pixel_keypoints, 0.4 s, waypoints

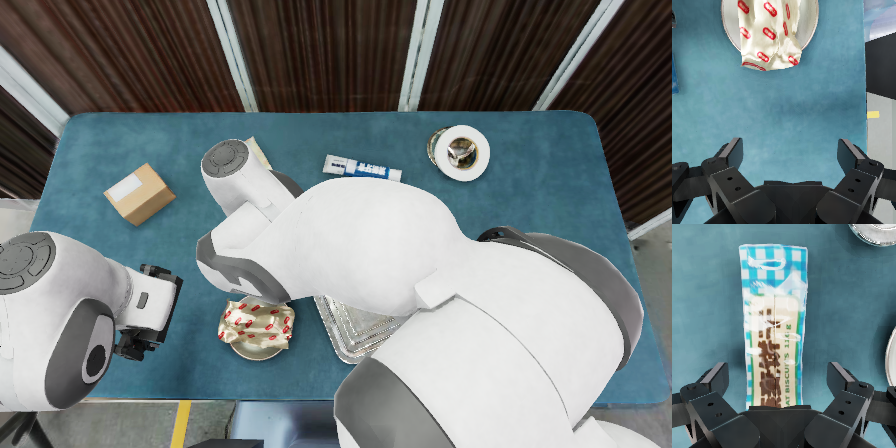R -141 38 852, 4 40 92, -15 91 -39, 85. L -304 163 689, 2 39 92, -16 91 -38, 85. Camera 834, -2 -38 -92

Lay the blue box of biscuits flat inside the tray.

R423494515439496511430558516 L292619500316686500336596500
